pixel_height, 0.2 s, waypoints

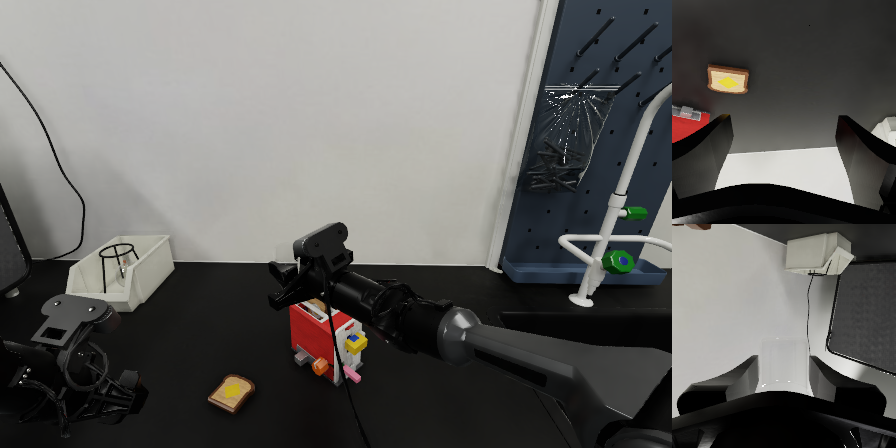R -80 270 471, -73 3 69, -68 7 -73, 47. L -301 376 306, 7 78 62, -99 -3 15, 79. Camera 531, 0 39 92, 100 0 0

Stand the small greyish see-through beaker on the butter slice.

R270281231496498499494 L099396155508494498501
